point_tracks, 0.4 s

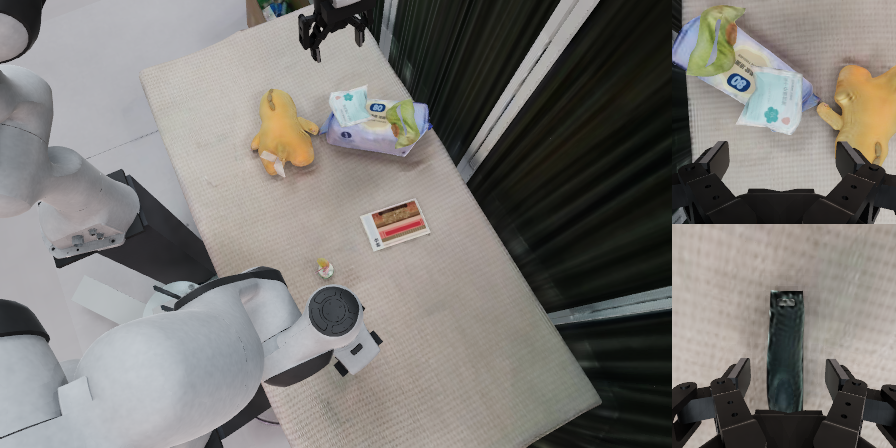R -4 220 906, 0 31 95, -77 61 -20, 60. L 4 -351 884, 7 45 89, -91 40 -13, 85. Camera 968, 0 -30 -95
0: (333.9, 325.2, 0.792)
1: (348.6, 318.2, 0.914)
2: (319.0, 343.6, 0.898)
10: (333.7, -4.7, 0.777)
11: (314.4, 58.9, 0.877)
12: (361.5, 40.9, 0.891)

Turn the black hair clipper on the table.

0: (334.6, 324.9, 0.805)
1: (349.2, 317.2, 0.927)
2: (319.9, 342.4, 0.911)
10: (333.7, -4.6, 0.777)
11: (314.5, 59.0, 0.877)
12: (361.5, 40.9, 0.891)
